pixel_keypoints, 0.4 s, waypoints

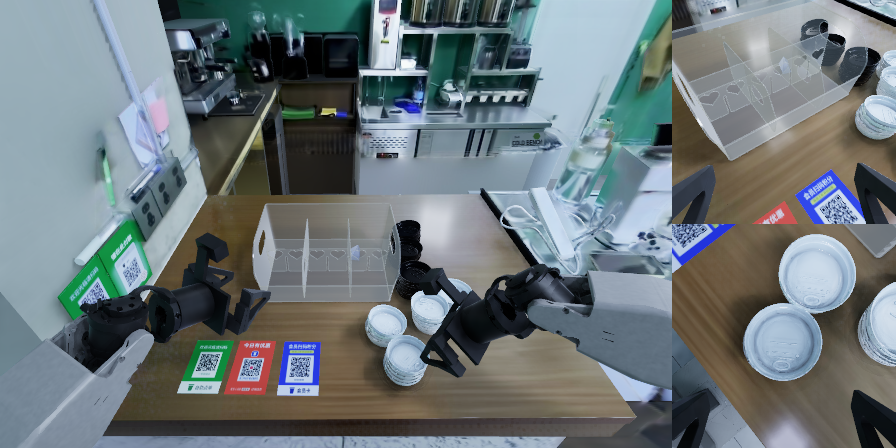R 179 202 579, -40 52 76, 64 -43 64, 89. L -158 110 582, 52 -9 85, 82 33 -47, 89. Base. Camera 635, 0 -81 -58

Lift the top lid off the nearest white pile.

R637653549576714541603655538 L349624500432612502391576498
